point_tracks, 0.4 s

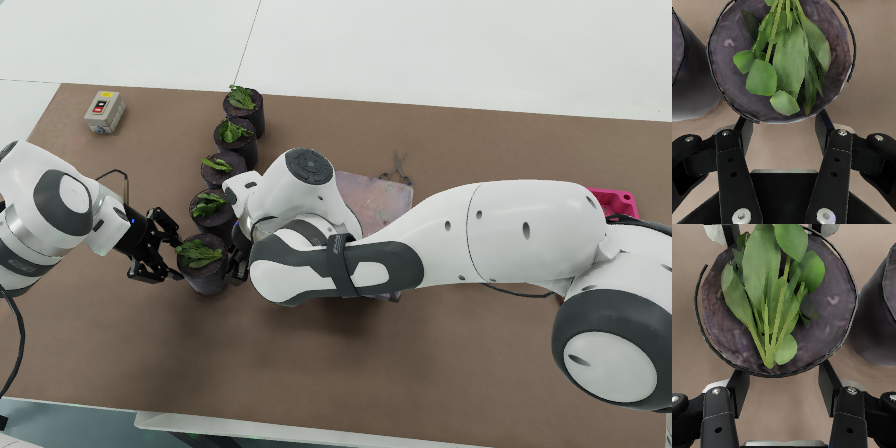R -200 76 914, -48 46 75, 9 -82 56, 56. L -294 74 914, 50 49 71, -6 84 -53, 56. Camera 864, -1 -55 -84
0: (253.1, 236.5, 0.824)
1: (226.6, 282.0, 0.893)
2: (235.2, 247.1, 0.936)
10: (130.2, 232.9, 0.828)
11: (176.5, 280.9, 0.894)
12: (185.9, 245.6, 0.934)

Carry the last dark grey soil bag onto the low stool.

0: (262.4, 239.4, 0.823)
1: (234.9, 284.1, 0.892)
2: (242.4, 248.6, 0.934)
10: (126.4, 230.6, 0.834)
11: (171.9, 279.7, 0.898)
12: (182.2, 244.8, 0.939)
